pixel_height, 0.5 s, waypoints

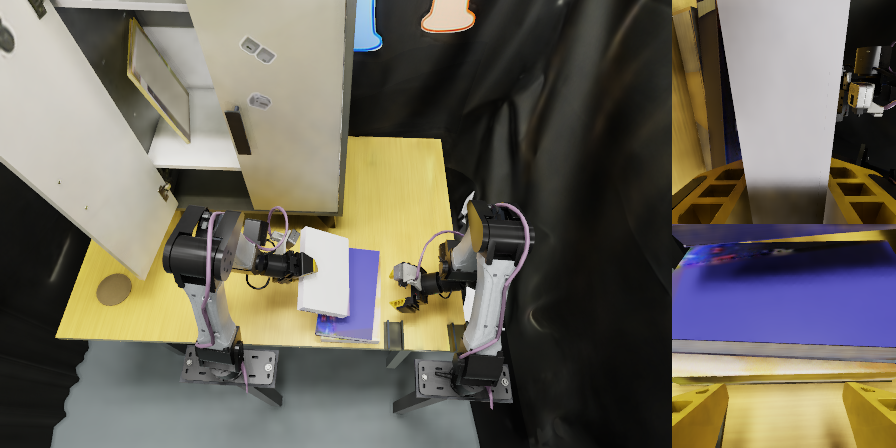R 177 1072 364, -83 55 3, 6 3 100, 73. L -50 983 383, 84 54 8, 54 -84 1, 29. Camera 1160, 1 88 47, 100 -2 0

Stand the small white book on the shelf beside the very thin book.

R394289095501500501499 L285263227517489509471
